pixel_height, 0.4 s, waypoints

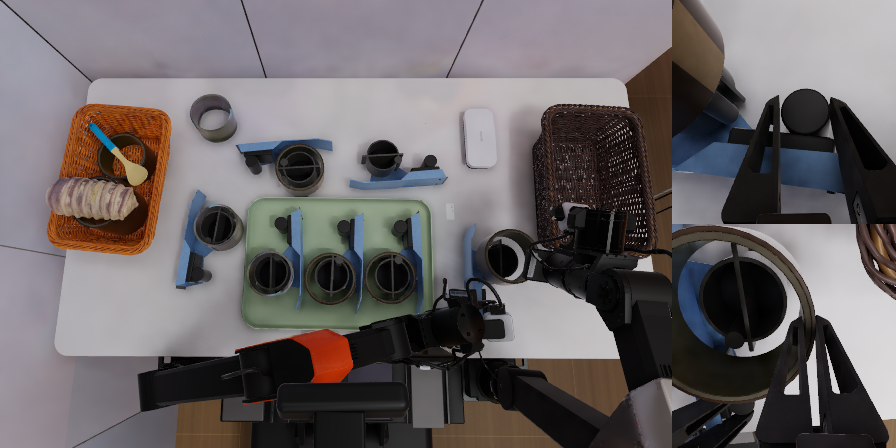R 354 737 83, 4 96 27, 99 0 -14, 5. L 284 794 -6, 82 55 17, 10 16 -98, 27. Camera 847, -1 98 20, 100 1 0

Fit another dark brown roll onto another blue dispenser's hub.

R532263080500500500495 L491311053500499500473
